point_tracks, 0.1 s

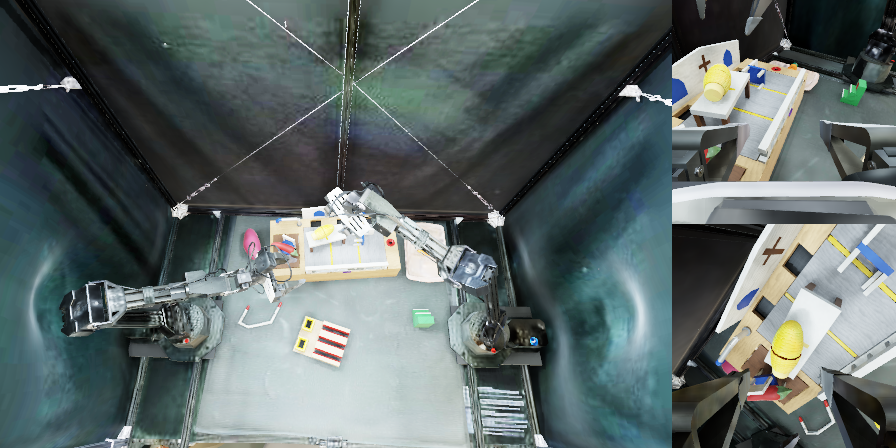R -5 -5 1112, -33 24 91, 62 79 1, 53. L -114 139 1098, 87 -13 47, 38 79 -48, 65. Camera 1249, 3 -43 -90
0: (348.6, 211.5, 1.002)
1: (326.9, 212.8, 1.111)
2: (341.8, 231.8, 1.112)
10: (258.5, 278.7, 1.041)
11: (302.4, 283.1, 1.078)
12: (293.0, 258.8, 1.119)

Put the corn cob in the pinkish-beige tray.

0: (344.8, 213.0, 1.014)
1: (323.4, 214.7, 1.123)
2: (338.4, 233.4, 1.124)
10: (258.5, 278.8, 1.041)
11: (302.4, 283.1, 1.078)
12: (293.0, 258.8, 1.119)
